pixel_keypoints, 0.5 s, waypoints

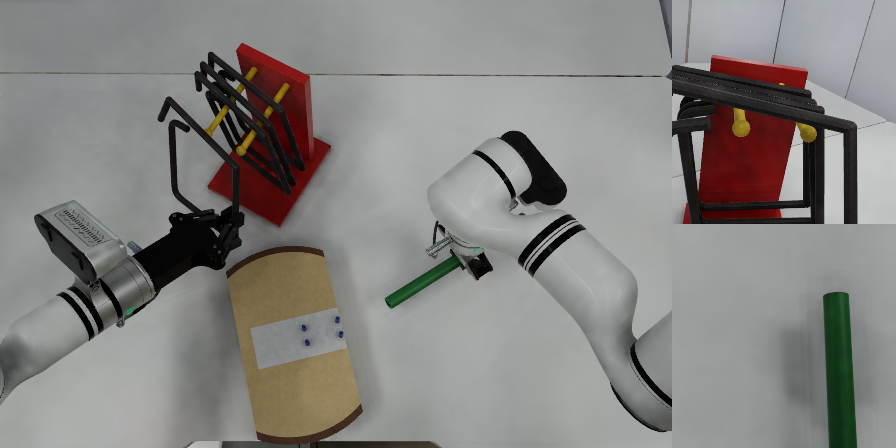R 178 45 854, 13 25 96, 53 80 -28, 18. L -129 -7 756, 64 -48 60, 75 53 -39, 8. Camera 864, 1 -34 -94

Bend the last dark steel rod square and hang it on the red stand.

R631520500621540497629557503 L339540526421470516410458513
